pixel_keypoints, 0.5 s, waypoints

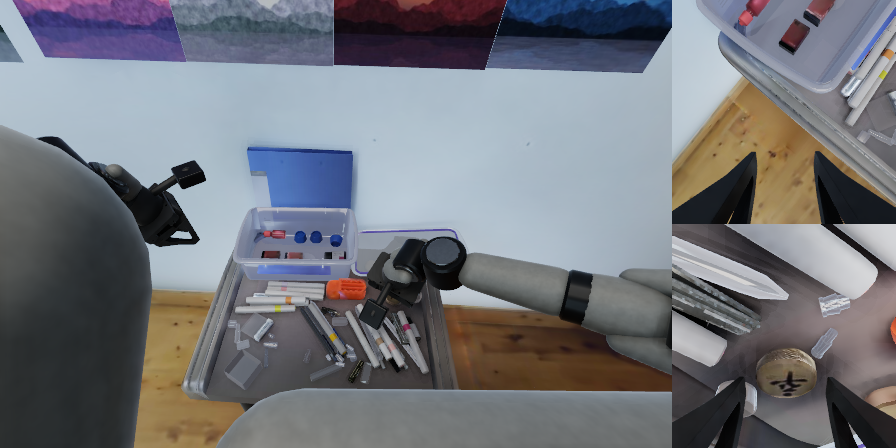R 129 147 713, 13 53 84, -82 -42 39, 50. L -276 17 624, 36 44 82, 60 57 -56, 37. Base. Camera 629, 1 -71 -71

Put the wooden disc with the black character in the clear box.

R560570500575618499543591502 L300467500360528498348500503
